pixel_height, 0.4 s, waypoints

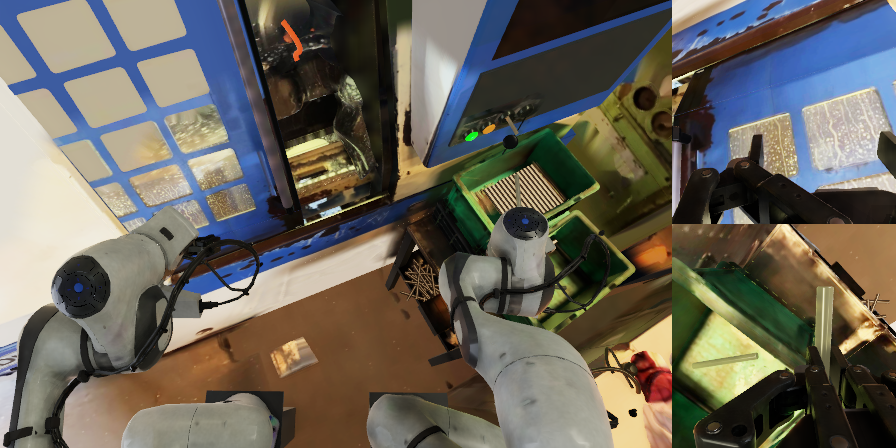R 366 961 237, 19 98 -6, -92 20 32, 12. L -297 752 277, 1 87 49, -100 -1 2, 88. Camera 1143, -1 93 38, 100 1 0

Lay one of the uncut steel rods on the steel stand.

R455275096491462477488
